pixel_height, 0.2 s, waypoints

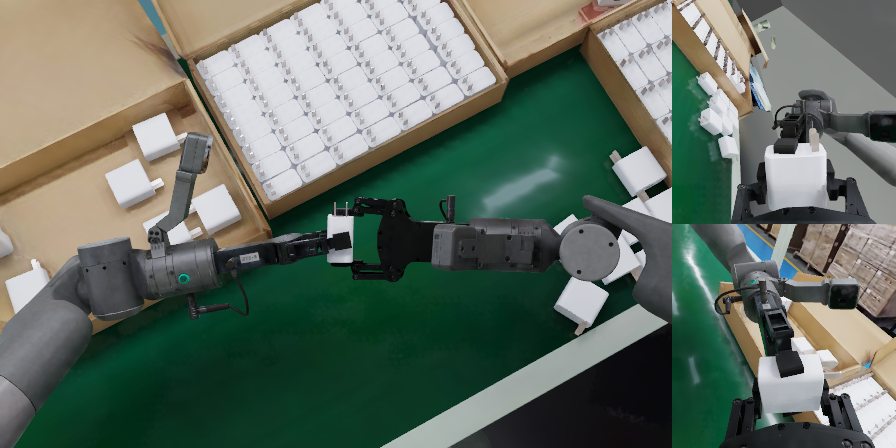R 13 897 262, -97 20 10, 2 -37 93, 49. L 1 893 260, 98 -8 17, -1 -93 -38, 50. Camera 1097, 0 96 30, 100 0 0

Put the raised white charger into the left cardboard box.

R400242194504495486522 L278232203506505515459
